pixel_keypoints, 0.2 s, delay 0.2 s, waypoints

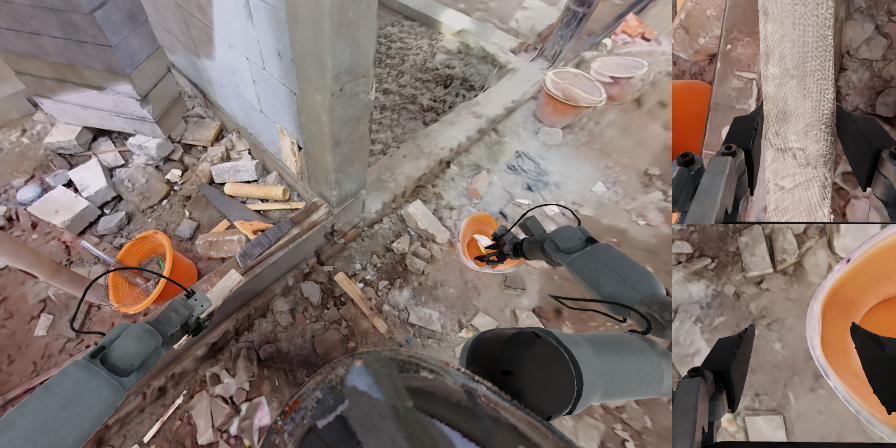R 495 99 1086, -33 16 93, 76 -54 36, 59. L -347 222 858, 4 0 100, 72 69 -3, 43. Camera 1235, 0 -53 -85

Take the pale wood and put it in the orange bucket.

R653557457611571441625548459 L381663508405631505400623501
